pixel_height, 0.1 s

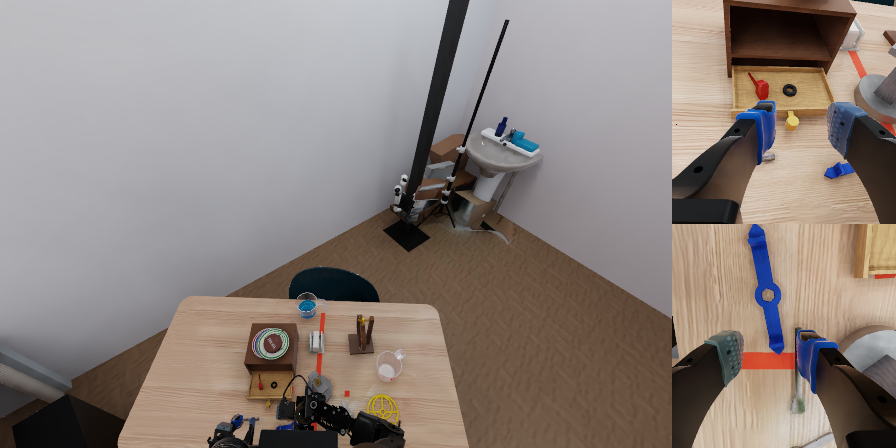R -110 1127 223, -28 96 4, 2 -4 100, 37. L -268 1059 208, 22 34 92, 97 -17 -17, 35. Camera 1204, 0 71 71, 100 -1 0

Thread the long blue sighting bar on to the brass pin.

R297421067498492495501 L246421145500500500501
